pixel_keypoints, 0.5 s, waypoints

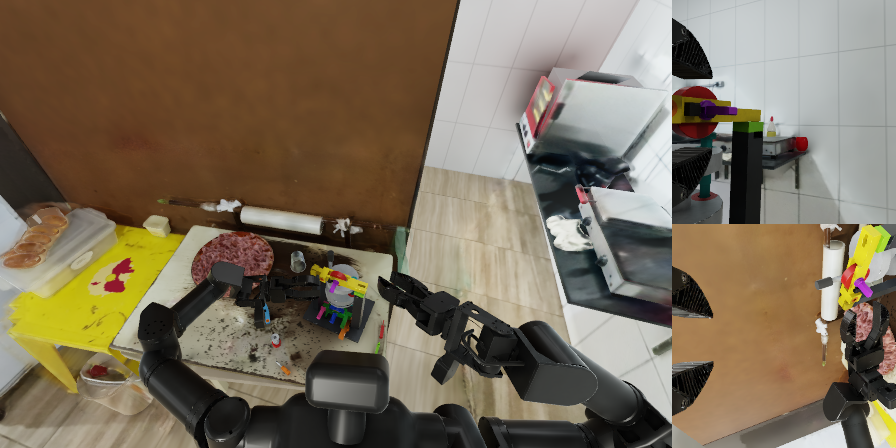R 119 128 721, -62 -35 70, -77 14 -62, 36. L -62 214 1067, 100 -3 5, -1 71 71, 58. Camera 1207, 2 -68 -73

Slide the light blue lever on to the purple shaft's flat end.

R596628500560580500544590500 L419603526455612533453577566
